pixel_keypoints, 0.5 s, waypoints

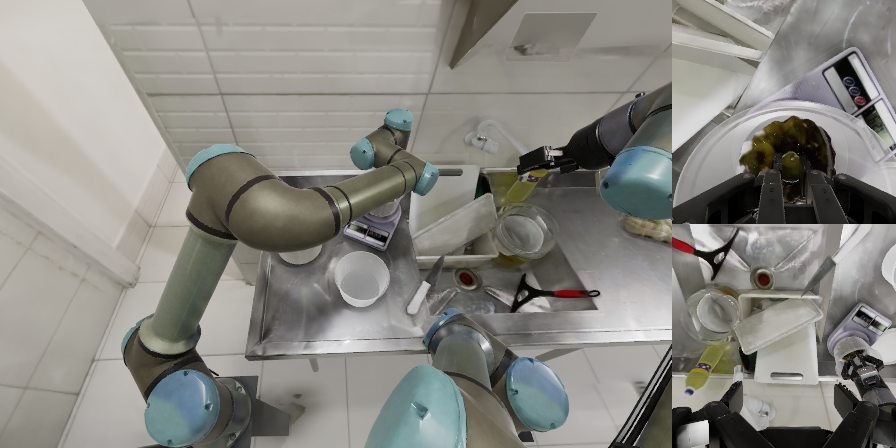R 427 -113 588, -1 12 99, -100 4 -2, 88. L 168 -93 993, 0 60 80, -86 41 -31, 18. Camera 828, 0 -60 -80

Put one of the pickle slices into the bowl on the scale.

L552421493541464491553454497
